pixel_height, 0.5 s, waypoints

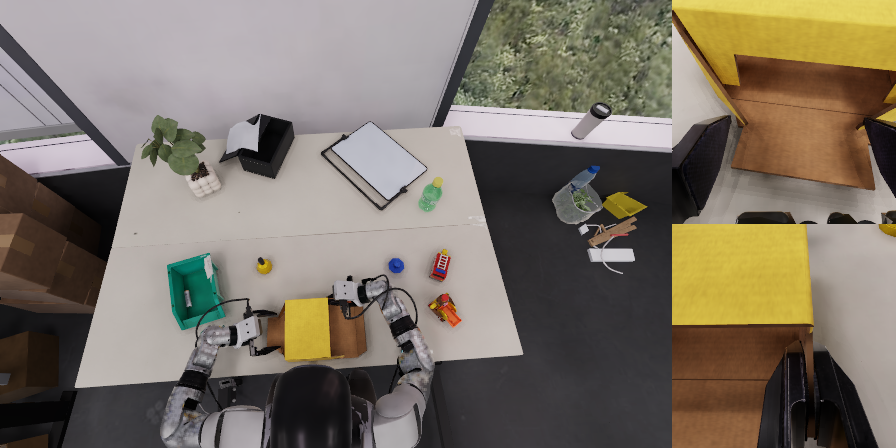R -24 962 218, -86 51 -5, -6 1 100, 2. L -168 970 139, 82 55 18, 21 1 -98, 84. Camera 1002, 0 90 43, 100 0 0

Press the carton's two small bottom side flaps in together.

R327302036499501498498 L270332035496502506500
